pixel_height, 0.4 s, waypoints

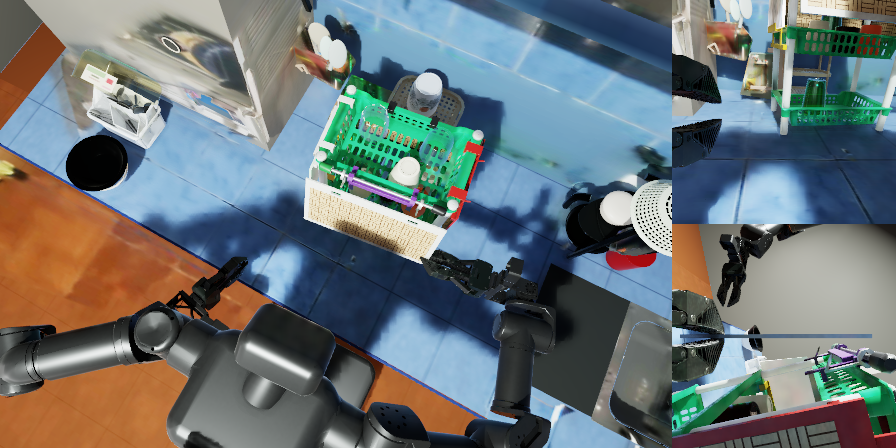R 224 1110 220, -93 1 37, 36 25 90, 4. L -264 1264 243, 62 34 71, -14 93 -33, 18. Camera 1435, 0 96 27, 100 0 0

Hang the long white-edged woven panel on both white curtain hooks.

R426257323500500500496 L244261171500500500501
